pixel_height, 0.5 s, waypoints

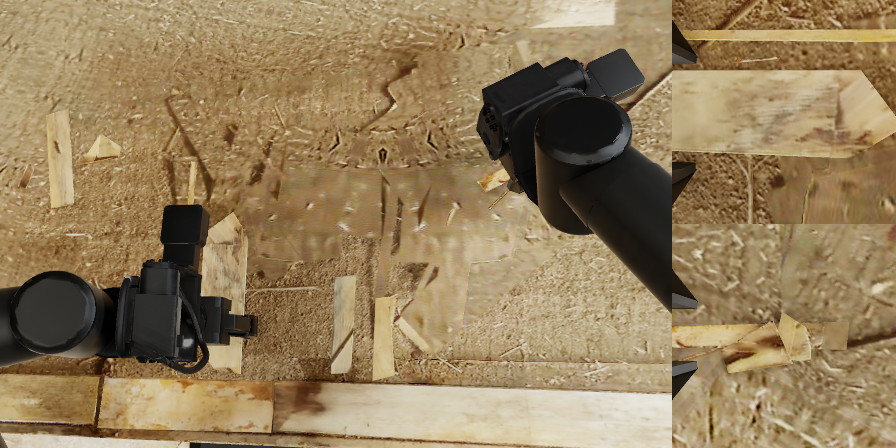R 114 821 272, 0 100 0, 43 0 -90, 39. L -268 842 71, 0 100 0, 100 0 -1, 73. Camera 853, -13 96 24, 99 13 0

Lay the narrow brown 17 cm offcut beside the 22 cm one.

R507172008500500500501 L220329011500500500501
